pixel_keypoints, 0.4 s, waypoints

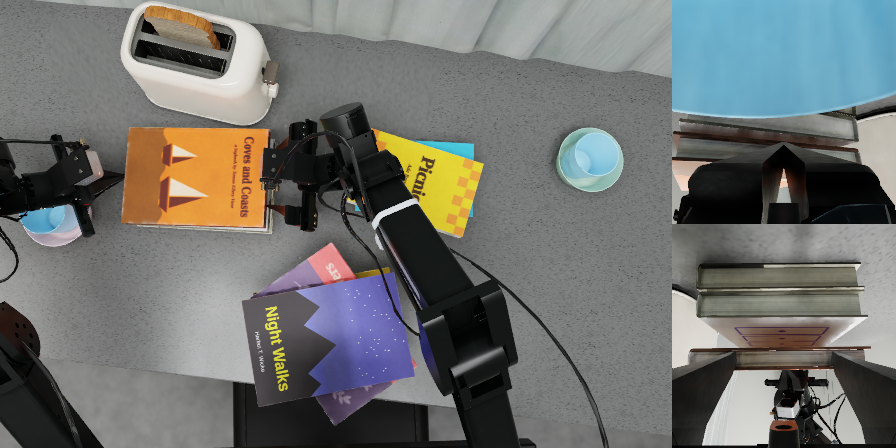R -100 -71 870, -78 5 62, -4 99 -13, 83. L -362 -76 891, 72 -21 66, -37 -92 10, 0. Camera 961, 2 -10 -99

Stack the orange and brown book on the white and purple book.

R484434520429399515427495516 L219452521295424501299440500
